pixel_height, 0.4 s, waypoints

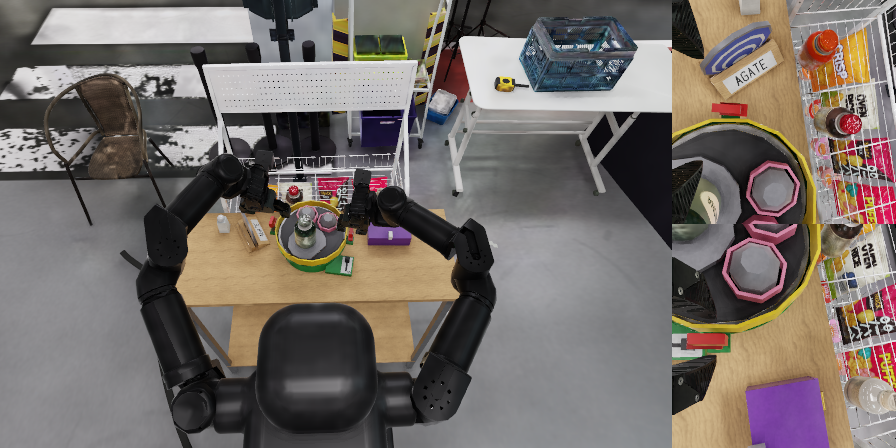R 56 1128 708, -6 96 25, 99 10 -13, 35. L -202 1079 732, 2 97 26, 99 1 -14, 88. Camera 1361, 1 84 55, 100 -1 0

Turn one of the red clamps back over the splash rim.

R351231231500500500501 L269216281500500500499
